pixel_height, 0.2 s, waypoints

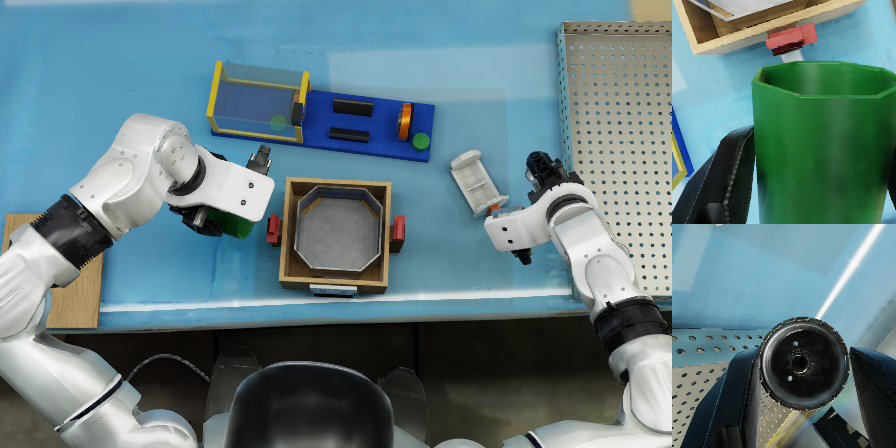R 259 847 274, -1 73 69, -50 -60 63, 39. L -125 793 209, 25 96 -9, -34 0 -94, 52. Camera 955, 0 97 24, 100 0 0

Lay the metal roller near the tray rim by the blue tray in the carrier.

R527166109502481485461 L229211162500500500489
